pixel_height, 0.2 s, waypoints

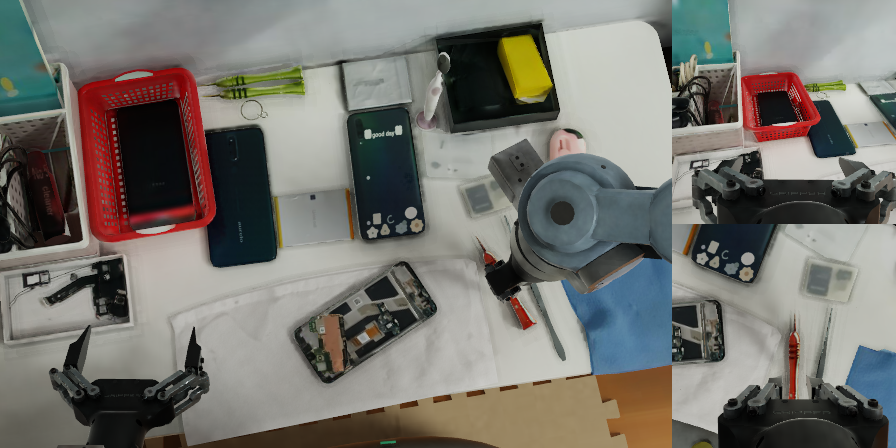R 195 1027 225, -1 100 0, 88 1 48, 26. L -195 944 167, 1 55 83, 100 0 -2, 104. Camera 1054, 0 96 28, 100 0 0

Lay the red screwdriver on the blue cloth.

R511287021500500500500
